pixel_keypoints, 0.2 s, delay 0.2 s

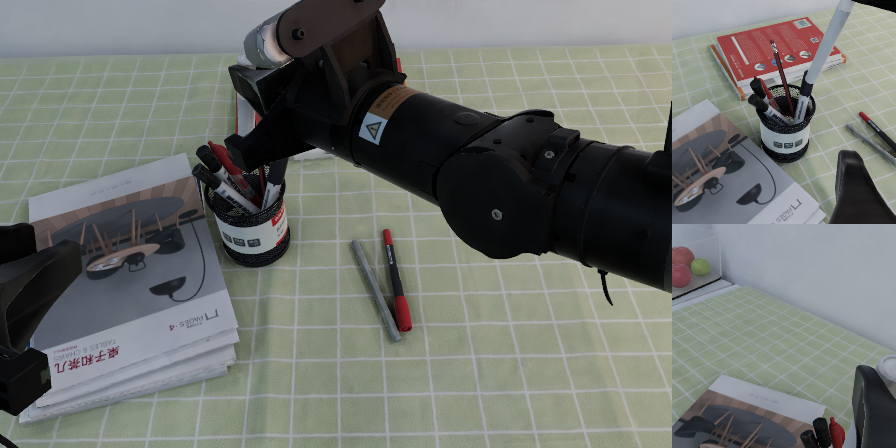R -62 -113 423, -69 -41 60, 70 -58 42, 14. L -166 17 314, 38 -40 84, 91 30 -27, 26. Camera 558, -3 -62 -78

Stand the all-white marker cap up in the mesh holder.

R531350502401289500431262496 L072753500239567498170525502
